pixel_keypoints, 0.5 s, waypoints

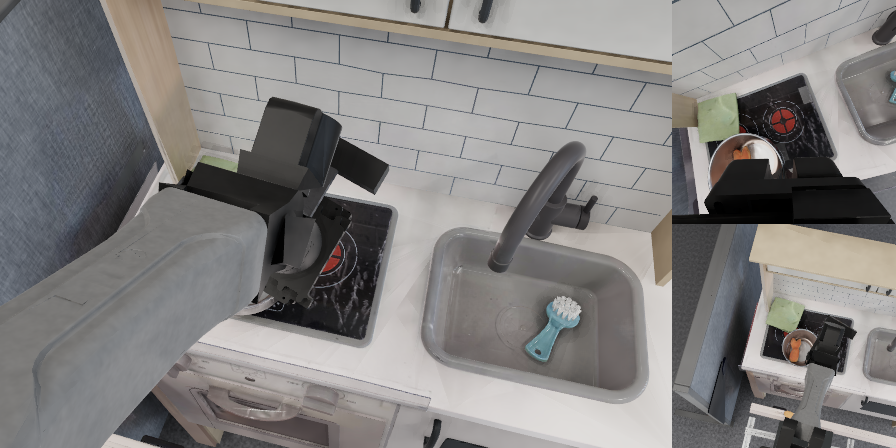R -53 63 580, 11 11 99, 85 50 -15, 3. Camera 648, 0 -55 -83

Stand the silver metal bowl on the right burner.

R516514559515528546530541547
